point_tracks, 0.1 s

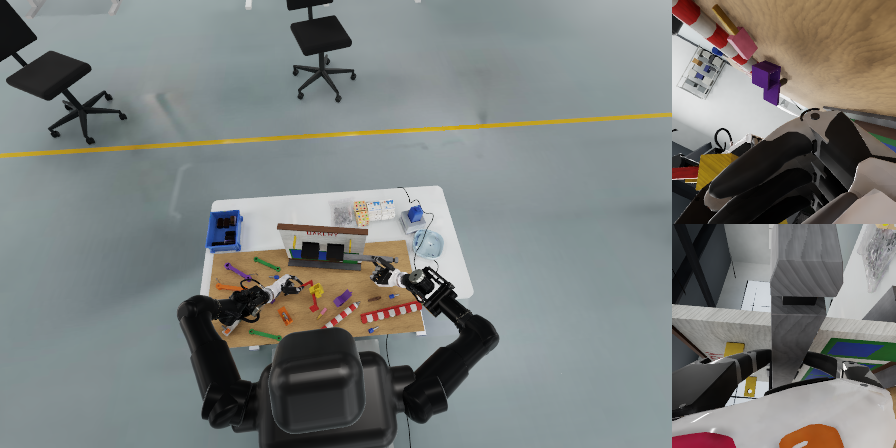R 143 136 1208, -64 -67 36, 6 43 90, 19, tips -24 124 188, -26 165 195, -32 130 140, -50 131 137, -69 135 136. L -131 256 1245, 94 17 29, -16 -52 84, 6, tips 24 133 187, 25 162 191, 33 132 138, 50 134 137, 68 137 134. Camera 1314, 0 -49 -87
0: (393.6, 280.6, 1.164)
1: (372.3, 256.6, 1.190)
2: (371.8, 259.8, 1.225)
3: (-0.024, 0.124, 0.188)
4: (-0.026, 0.165, 0.195)
5: (-0.032, 0.130, 0.140)
6: (-0.050, 0.131, 0.137)
7: (-0.069, 0.135, 0.136)
10: (274.7, 283.3, 1.210)
11: (303.8, 284.4, 1.255)
12: (304.3, 288.8, 1.234)
13: (0.024, 0.133, 0.187)
14: (0.025, 0.162, 0.191)
15: (0.033, 0.132, 0.138)
16: (0.050, 0.134, 0.137)
17: (0.068, 0.137, 0.134)

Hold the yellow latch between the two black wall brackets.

0: (393.6, 280.7, 1.164)
1: (372.2, 257.4, 1.199)
2: (371.9, 259.1, 1.217)
3: (-0.024, 0.123, 0.188)
10: (275.4, 285.8, 1.203)
11: (305.2, 284.6, 1.241)
12: (305.8, 287.3, 1.223)
13: (0.024, 0.132, 0.187)
